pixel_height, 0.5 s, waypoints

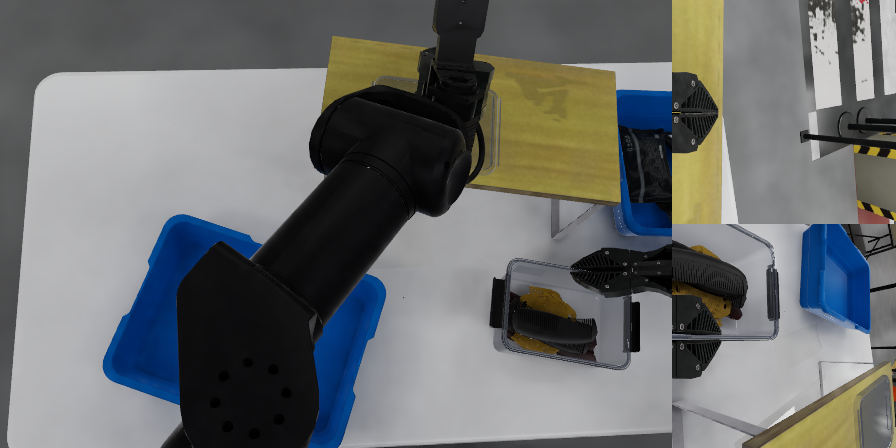R 374 787 207, -81 57 11, 17 5 98, 4. L 165 668 468, 8 68 73, 99 0 -11, 0. Camera 869, 4 94 33, 100 -4 0

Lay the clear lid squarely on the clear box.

R578274070500498500496 L440061199500500500500
